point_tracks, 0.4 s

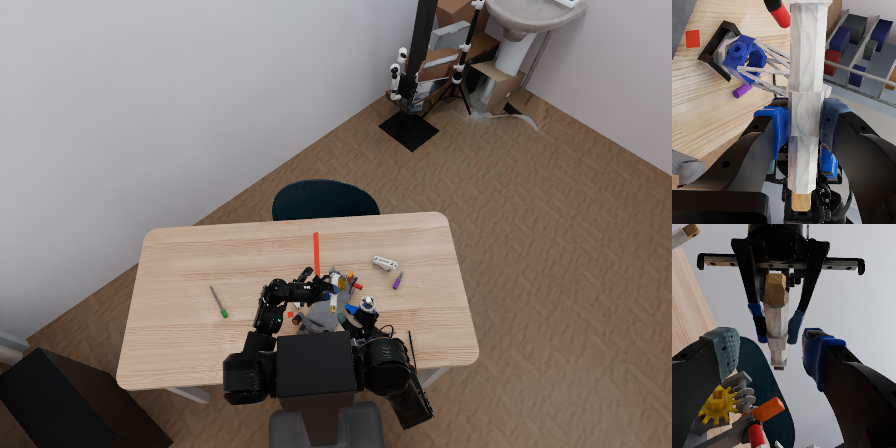R 27 262 1189, -75 -65 11, 45 -62 -64, 43. L -7 207 1214, 85 13 52, 48 -61 -63, 20. Camera 1334, -1 -51 -86
0: (375.9, 340.3, 1.176)
1: (340.1, 317.6, 1.209)
2: (350.1, 307.3, 1.169)
10: (298.2, 290.6, 1.152)
11: (336.9, 289.1, 1.201)
12: (330.6, 295.7, 1.226)

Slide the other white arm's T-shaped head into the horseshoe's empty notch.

0: (375.9, 340.3, 1.176)
1: (340.1, 317.6, 1.209)
2: (350.1, 307.3, 1.168)
10: (299.3, 290.8, 1.154)
11: (336.4, 291.0, 1.209)
12: (333.3, 294.4, 1.221)
